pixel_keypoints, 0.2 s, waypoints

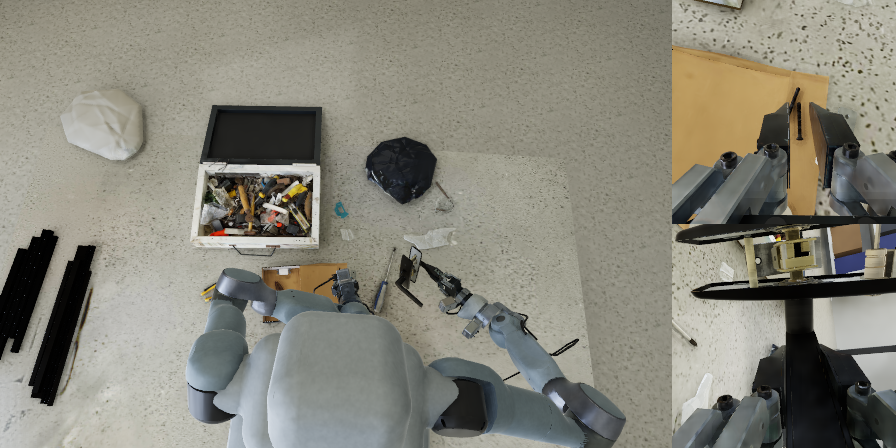R 302 145 1301, -66 -58 47, -5 -59 -80, 22. L 19 184 1435, -12 -31 94, 97 -22 6, 13. Camera 1502, 1 -31 -95

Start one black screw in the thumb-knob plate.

R621602500591568493593563507 L511602530509577527503580527
